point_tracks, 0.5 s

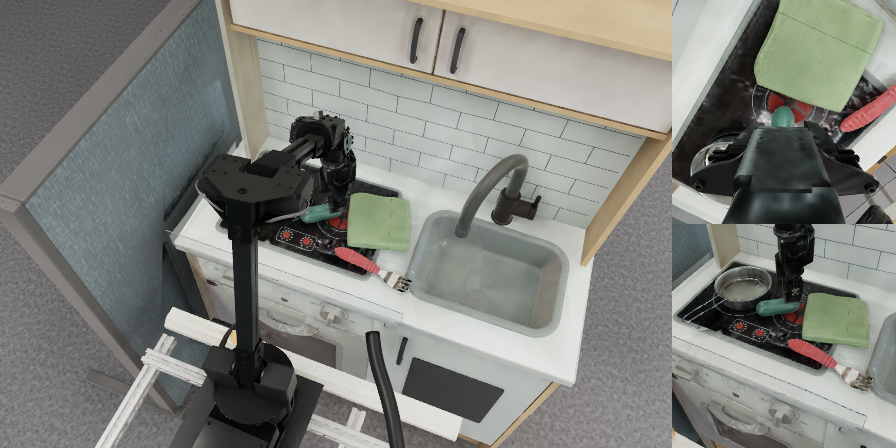R -6 -44 927, -1 57 82, 27 80 -54, 37. Camera 859, 0 -57 -82
0: (333.2, 148.0, 0.828)
1: (328.1, 184.4, 0.942)
2: (337.2, 210.8, 0.911)

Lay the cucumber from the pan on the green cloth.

0: (330.4, 156.3, 0.846)
1: (325.9, 191.5, 0.960)
2: (334.6, 217.6, 0.929)
